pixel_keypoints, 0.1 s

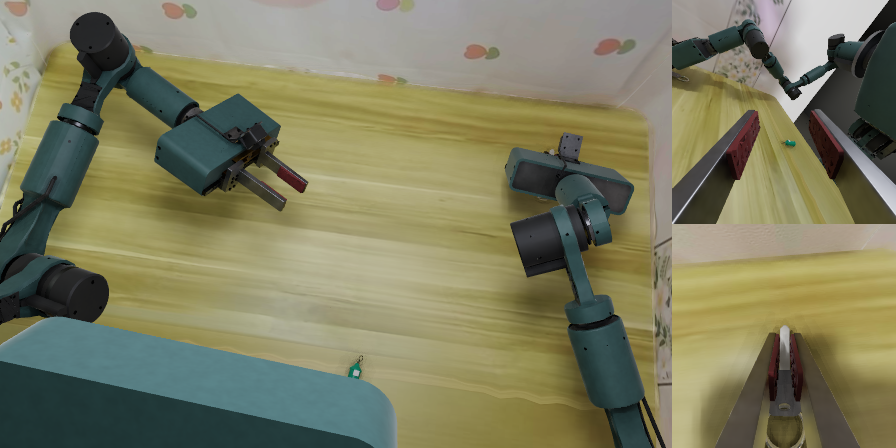R 332 -99 915, 16 -35 92, 97 24 -7, 7. L -61 -41 735, 80 59 -16, -50 49 -71, 38. Camera 859, 0 -30 -95

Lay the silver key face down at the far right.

R729439503707404502720408503 L378369500437468498465434502
